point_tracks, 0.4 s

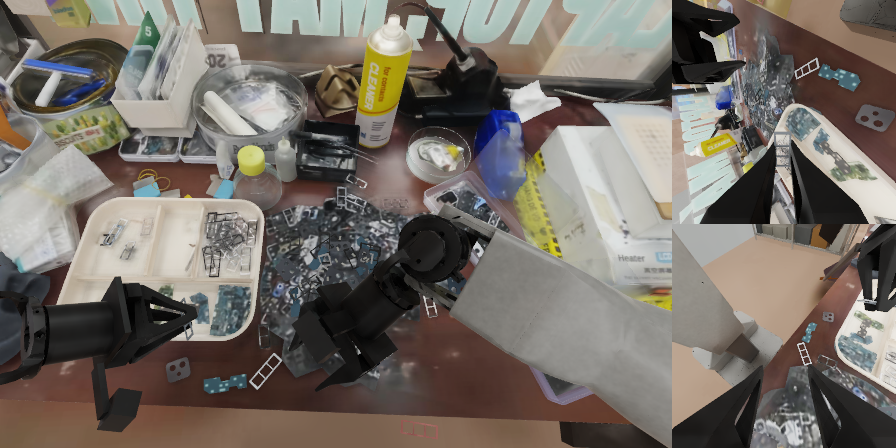R -31 170 450, -64 70 32, -59 -72 38, 54. L -191 119 466, 66 7 74, -62 62 49, 16. Camera 586, 5 -45 -89
0: (377.6, 301.8, 0.412)
1: (328.2, 390.3, 0.436)
2: (294.5, 338.5, 0.464)
10: (71.1, 331.7, 0.377)
11: (179.2, 325.0, 0.475)
12: (191.0, 311.0, 0.457)

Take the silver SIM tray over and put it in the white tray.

0: (295.3, 318.4, 0.378)
1: (288.8, 383.3, 0.452)
2: (255.6, 346.3, 0.469)
10: (43.7, 231.6, 0.404)
11: (119.1, 262.8, 0.514)
12: (132.2, 256.4, 0.513)
